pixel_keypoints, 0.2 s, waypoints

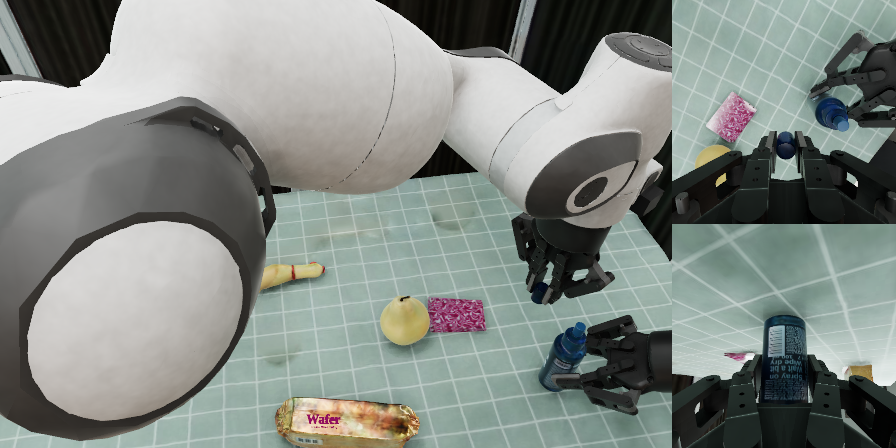R 318 193 766, -76 19 62, -33 71 -62, 38. L 262 77 704, 2 67 74, 59 59 -55, 17. Camera 755, -2 -67 -74

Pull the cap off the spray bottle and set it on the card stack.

R828704500733665516728757483 L710498545692597546680582533
